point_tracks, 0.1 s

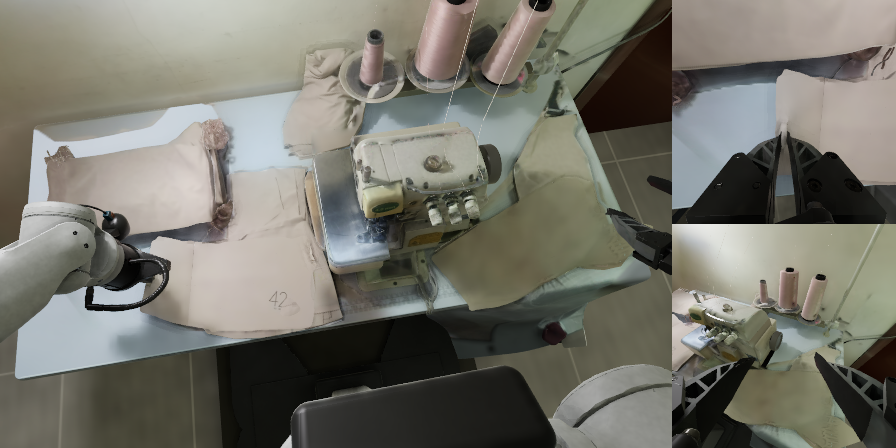R 404 -36 560, -42 -49 77, 85 -51 14, 82. L -344 95 757, 0 27 96, 100 -5 1, 9. Camera 801, 0 -32 -95
0: (738.3, 244.4, 0.468)
1: (606.4, 216.8, 0.553)
2: (663.1, 178.9, 0.567)
10: (114.0, 264.4, 0.642)
11: (156.1, 275.4, 0.758)
12: (140.1, 276.3, 0.757)

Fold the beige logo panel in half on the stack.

10: (113.5, 262.4, 0.640)
11: (153.2, 273.3, 0.756)
12: (142.2, 273.9, 0.756)
